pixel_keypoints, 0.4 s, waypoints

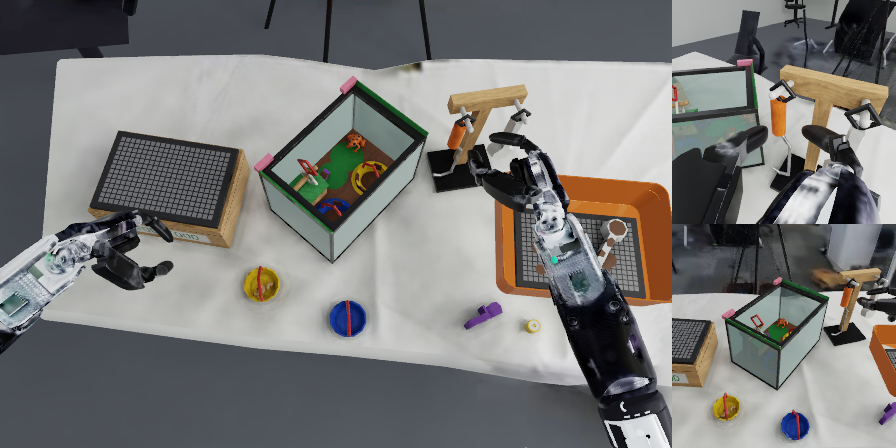R 200 -104 691, -56 -61 57, 81 -55 21, 31, tips 20 0 148, 13 52 147, 0 30 93, -13 21 91, -33 33 92. L -229 38 697, 76 13 64, -15 -92 36, 30, tips 18 12 147, 29 63 137, 28 31 78, 40 30 74, 52 31 72. Camera 770, 0 -37 -93

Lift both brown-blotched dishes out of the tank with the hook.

R690424528606379527635345530t500500500i500499500 L239528500334514502335571498t500500500i500500500
